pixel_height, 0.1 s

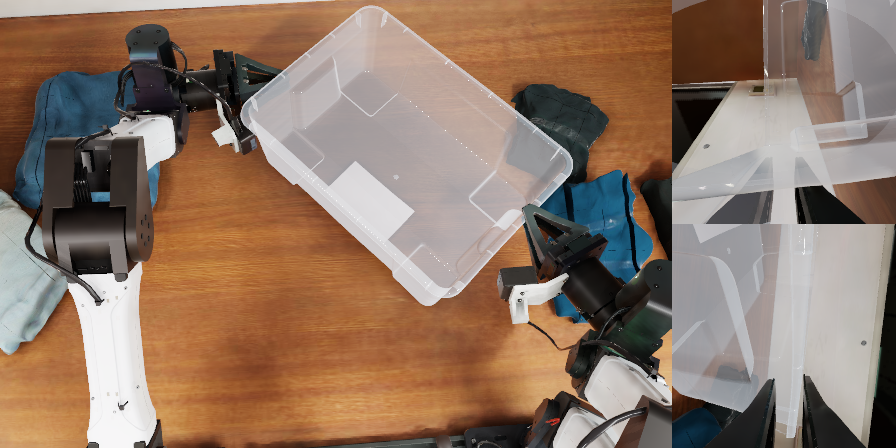R 262 744 310, -47 18 87, -12 -98 14, 16. L -70 766 533, 98 4 18, -4 100 0, 15. Camera 876, 1 93 37, 100 -1 0

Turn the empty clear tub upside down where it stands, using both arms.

R530214138501498501487 L285080128502504499488
